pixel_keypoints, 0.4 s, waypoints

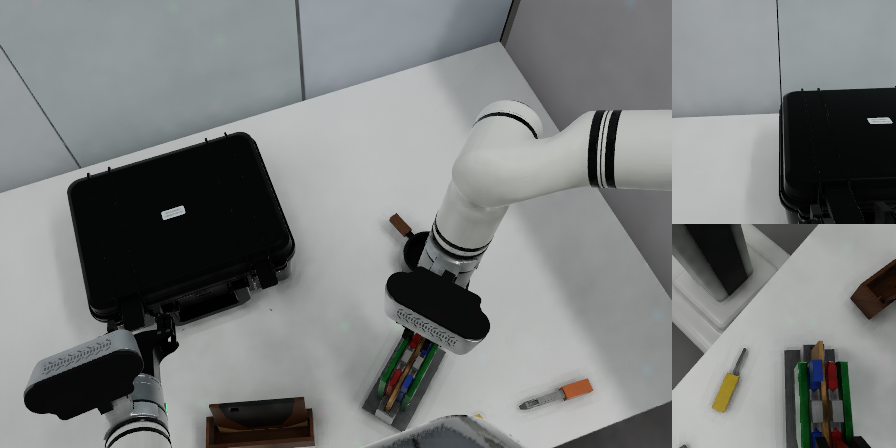R 104 139 756, -9 61 79, -86 -45 25, 21. L -243 122 733, -30 -40 87, 93 -32 17, 49. Camera 841, 0 -48 -88

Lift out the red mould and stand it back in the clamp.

R604589501590670504575658497 L303736508331630507272661507
